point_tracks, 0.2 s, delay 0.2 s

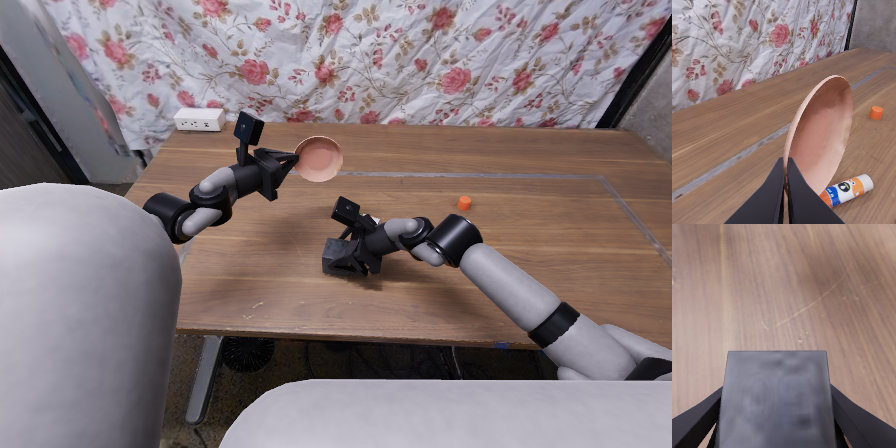R 0 63 666, -77 31 55, 21 -70 69, 52. L -83 -125 639, 71 -42 57, 70 51 -50, 2. Base. Camera 561, 0 -69 -72
0: (387.4, 237.9, 0.600)
1: (332.3, 269.4, 0.642)
2: (339.8, 242.2, 0.691)
10: (238.7, 180.7, 0.571)
11: (296.7, 161.3, 0.634)
12: (289.4, 156.6, 0.645)
base: (0.000, 0.000, 0.000)

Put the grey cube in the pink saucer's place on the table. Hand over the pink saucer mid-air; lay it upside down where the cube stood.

0: (386.7, 240.4, 0.603)
1: (334.3, 263.4, 0.659)
2: (337.5, 251.8, 0.680)
10: (238.7, 180.7, 0.571)
11: (296.4, 161.1, 0.634)
12: (289.8, 156.8, 0.644)
